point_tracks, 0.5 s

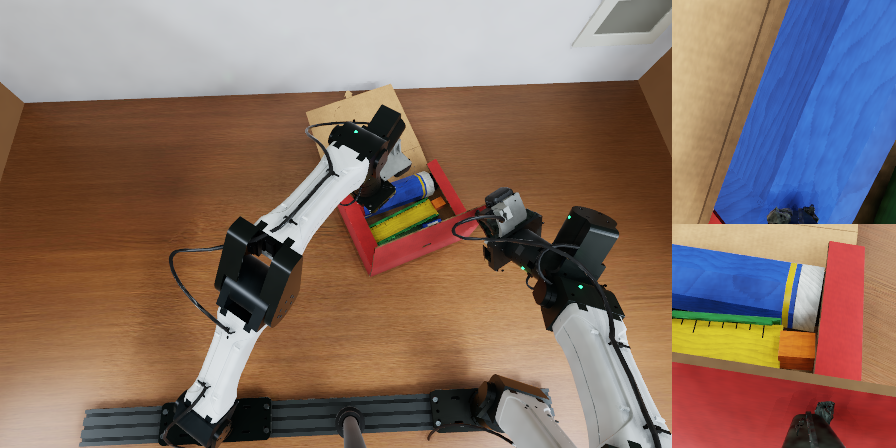R 262 -11 691, -43 -50 75, 85 -50 15, 0. L 70 -57 805, 16 24 96, 66 70 -29, 0. Camera 797, -1 -37 -93
0: (534.0, 255.0, 0.601)
1: (475.6, 220.6, 0.690)
2: (484.3, 215.1, 0.693)
10: (364.2, 176.7, 0.690)
11: (372.5, 200.5, 0.802)
12: (366.0, 194.1, 0.808)

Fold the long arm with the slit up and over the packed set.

0: (503.8, 224.4, 0.650)
1: (453.3, 196.5, 0.740)
2: (461.6, 191.8, 0.744)
10: (363.5, 180.7, 0.705)
11: (370.3, 205.3, 0.816)
12: (363.9, 199.0, 0.822)
